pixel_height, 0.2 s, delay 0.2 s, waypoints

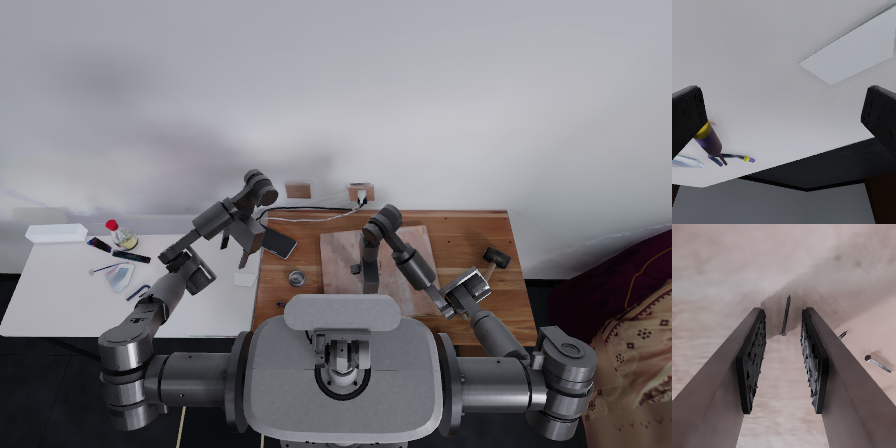R 79 1221 510, 0 100 0, -4 0 100, 20. L -364 1173 582, -36 87 -35, 70 0 -72, 93. Camera 1251, -2 86 51, 100 2 0

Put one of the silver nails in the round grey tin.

R367281027500499500499 L232255077500500499501
